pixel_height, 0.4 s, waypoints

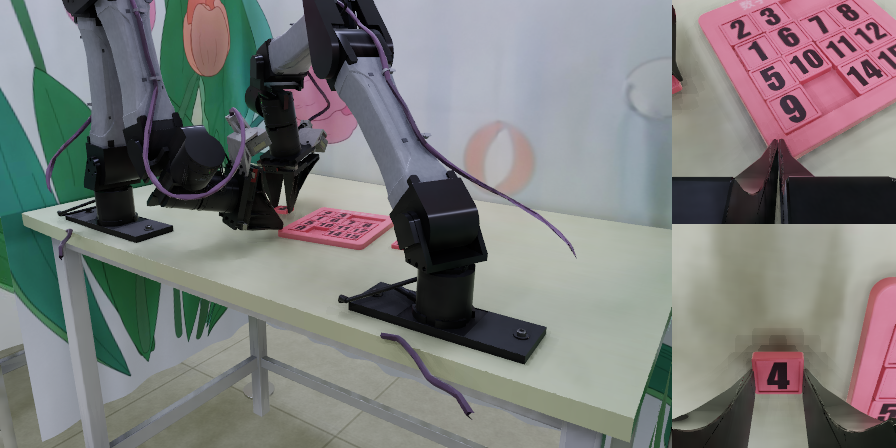R -97 271 989, 11 97 20, 89 -1 -45, 30. L -98 268 869, 80 24 54, 55 3 -83, 0. Camera 295, 0 30 95, 100 0 0

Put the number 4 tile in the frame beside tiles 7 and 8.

R343194052525499489489 L272238000496510514500
